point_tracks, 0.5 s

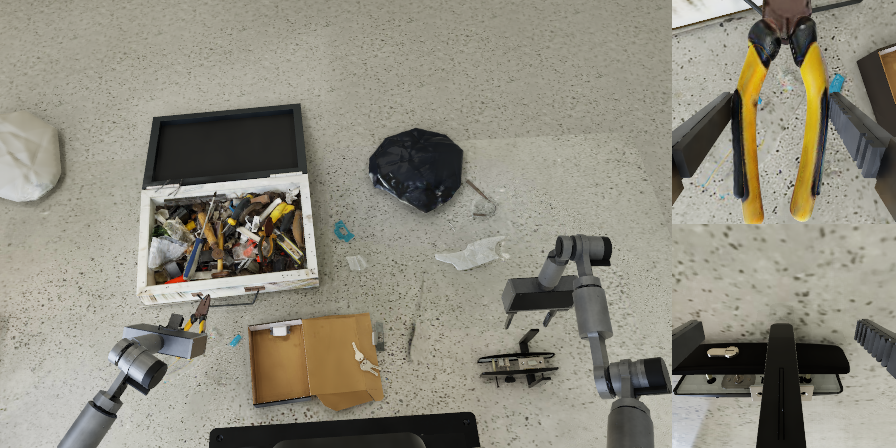R 477 250 1385, 1 65 76, 100 -5 3, 91. L -350 266 1342, 17 8 98, 97 13 -18, 56. Camera 1428, -1 -46 -89
0: (539.4, 297.2, 1.294)
1: (504.6, 324.9, 1.383)
2: (548.5, 322.5, 1.386)
10: (168.3, 339.6, 1.225)
11: (206.1, 336.1, 1.335)
12: (177.2, 330.8, 1.349)

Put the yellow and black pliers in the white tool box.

0: (539.4, 297.2, 1.294)
1: (504.4, 324.9, 1.383)
2: (548.6, 322.4, 1.386)
10: (170.7, 329.7, 1.209)
11: (199.6, 323.9, 1.325)
12: (185.9, 322.7, 1.330)
